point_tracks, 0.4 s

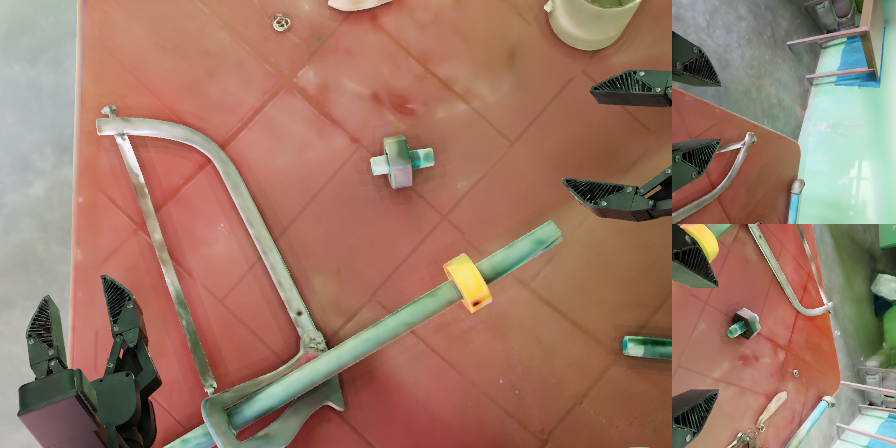R 228 -85 838, -76 -13 63, 33 -92 21, 90. L -232 69 807, -31 -71 64, 94 -34 8, 50. Camera 971, 0 -25 -97
0: (707.9, 143.8, 0.762)
1: (560.8, 187.0, 0.826)
2: (593.2, 82.3, 0.849)
10: (100.1, 410.1, 0.731)
11: (118.0, 286.0, 0.810)
12: (43.7, 313.0, 0.804)

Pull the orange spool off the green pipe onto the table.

0: (674.3, 159.0, 0.802)
1: (561.4, 248.6, 0.854)
2: (539.9, 141.5, 0.881)
10: (195.3, 445.7, 0.763)
11: (206.8, 341.2, 0.861)
12: (143.3, 366.4, 0.855)
